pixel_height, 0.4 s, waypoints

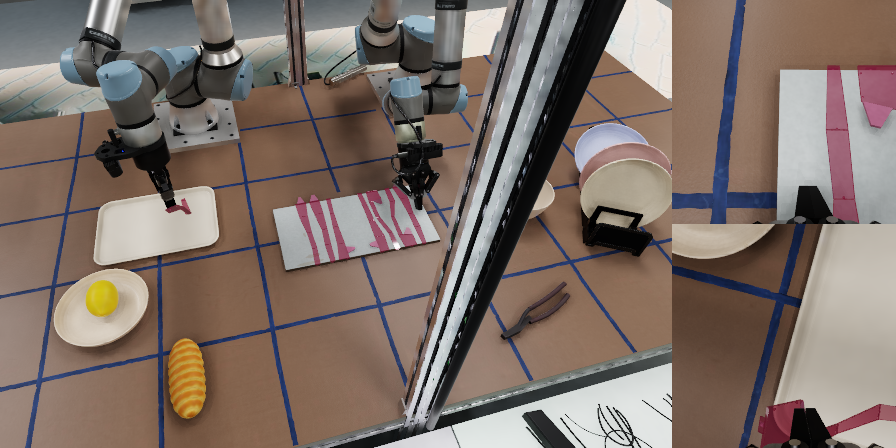R -381 772 754, 7 99 -12, -49 14 86, 2. L 217 895 863, 14 82 -56, -97 -1 -25, 0. Camera 918, 0 75 67, 100 0 0

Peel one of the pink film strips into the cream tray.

R114214108500500500498 L419206024500500500501
